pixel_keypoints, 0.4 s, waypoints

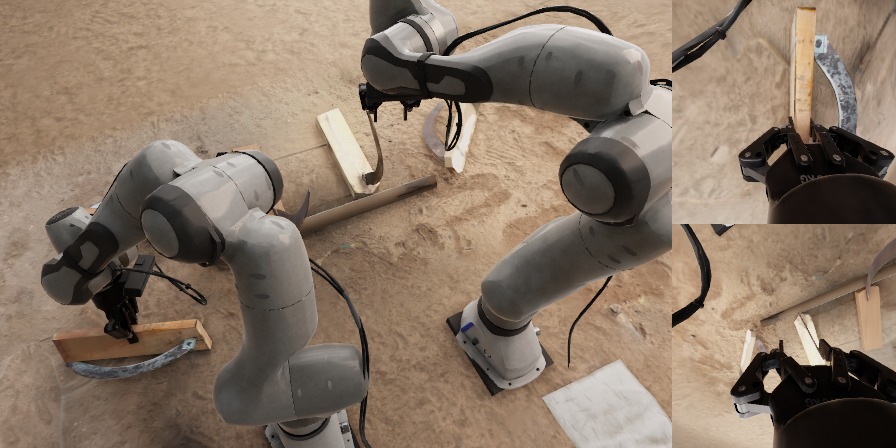R 127 -251 1077, 8 50 86, -100 4 7, 64. L -481 263 1095, 18 82 54, 8 53 -84, 26. Camera 1132, 0 -52 -86

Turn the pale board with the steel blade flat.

R579245561600303543569309556 L284585545295663500305644523
